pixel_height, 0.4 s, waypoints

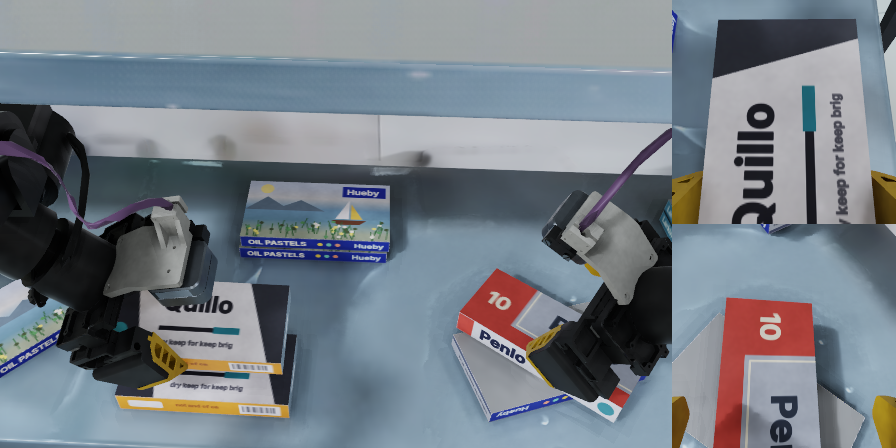R 200 477 366, -45 72 54, 63 -18 76, 92. L -131 482 355, 63 77 9, -5 16 -99, 71. Camera 558, 0 72 70, 100 0 0

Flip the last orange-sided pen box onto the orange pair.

R563310073496500504501 L187347047484499499460
